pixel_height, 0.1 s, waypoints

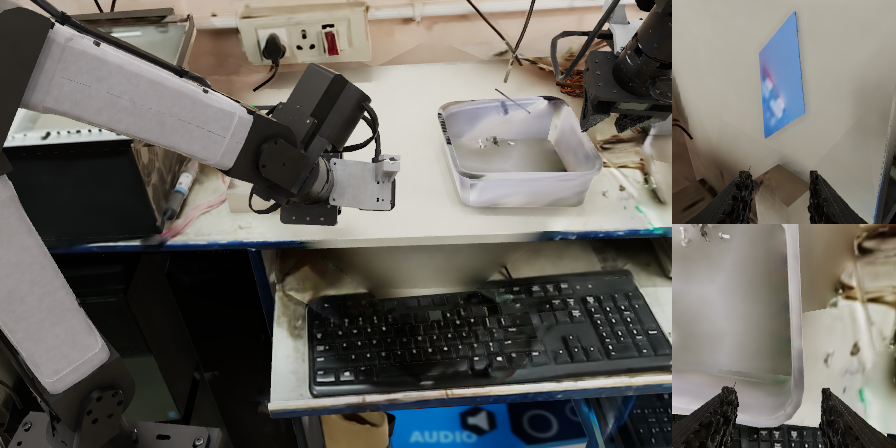R 296 434 636, -11 92 39, 99 14 -4, 42. L -58 477 599, 7 70 71, -10 72 -69, 30. Camera 556, -6 67 74, 100 8 0

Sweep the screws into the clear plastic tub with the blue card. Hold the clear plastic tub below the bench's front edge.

R610106146503500499501 L325165107506498491500
